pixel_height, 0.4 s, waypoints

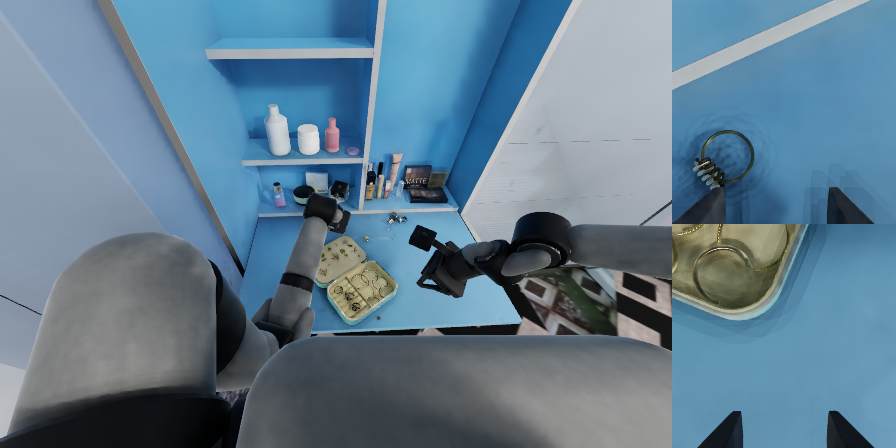R 202 474 287, -39 89 25, 54 0 84, 29. L 11 539 528, 28 78 57, 91 -3 -41, 33. Base. Camera 563, 0 72 70, 100 0 0

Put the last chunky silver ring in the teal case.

R424279089500500500499 L334219037504542498501 B500500500
